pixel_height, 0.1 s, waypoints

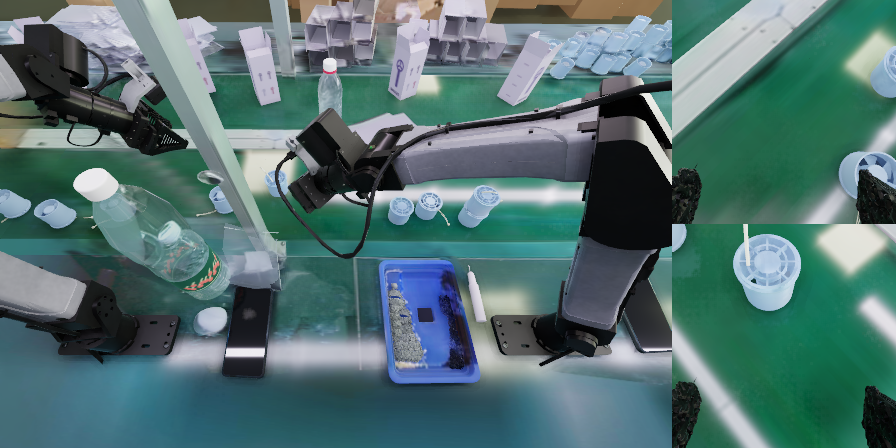R -56 454 377, -47 74 48, 68 -4 73, 80. L -349 393 465, 49 75 44, 68 -1 -74, 79. Camera 556, 0 85 52, 100 0 0

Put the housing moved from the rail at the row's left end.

R288178093494464500499 L173135163500500500501
